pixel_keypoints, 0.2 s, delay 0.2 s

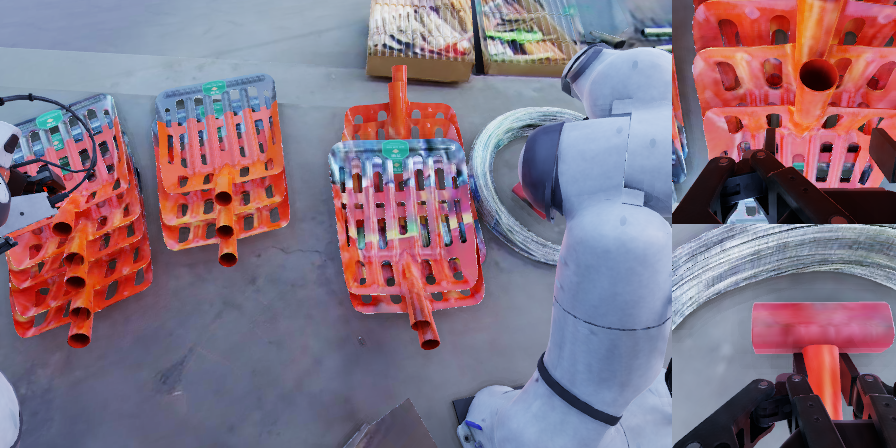R 494 -81 1015, -35 65 67, -60 -71 38, 28. L -564 -36 820, -11 22 97, -88 44 -20, 70. Camera 940, 0 -42 -91

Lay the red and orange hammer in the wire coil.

R735397525701457526694449515 L166443500180488499232456501
